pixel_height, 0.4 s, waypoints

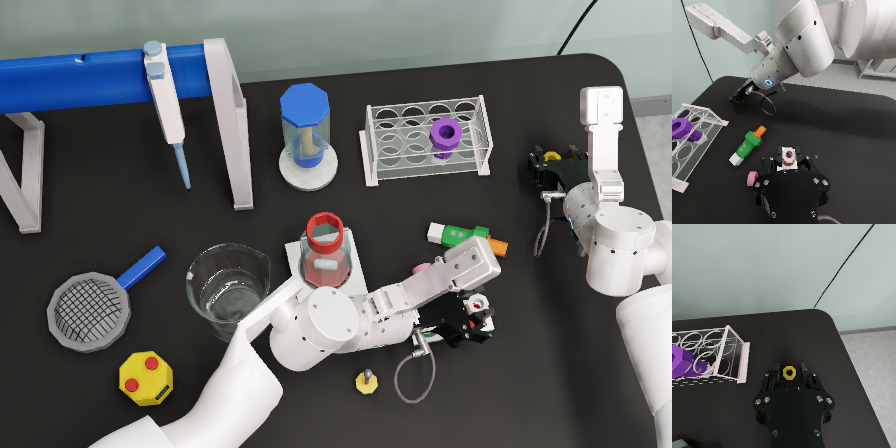R 296 975 518, -3 61 79, 100 1 3, 39. L 169 939 300, 76 57 30, 36 0 -93, 23. Camera 1007, 0 92 39, 100 0 0

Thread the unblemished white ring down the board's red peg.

R553159017499501500499 L475309041500500500489
